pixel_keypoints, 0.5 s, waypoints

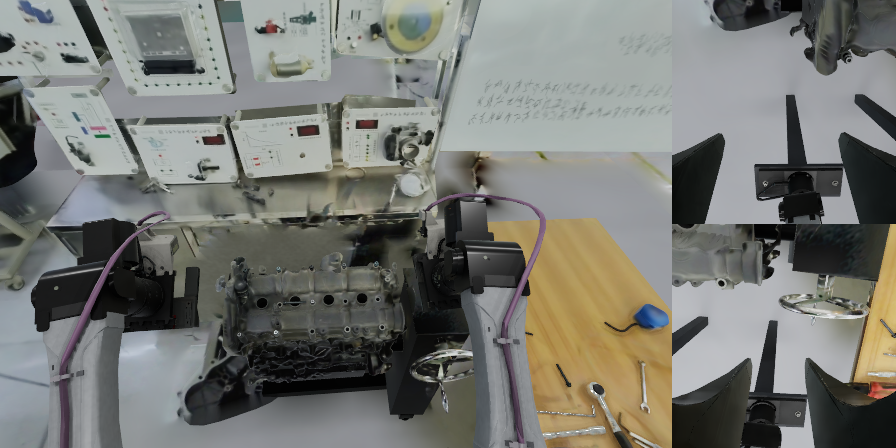R 189 150 653, -4 27 96, 99 -10 7, 40. L -301 177 623, -2 27 96, 100 -5 4, 87. Camera 888, -1 -70 -72

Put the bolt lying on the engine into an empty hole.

R560592589528613558541596574
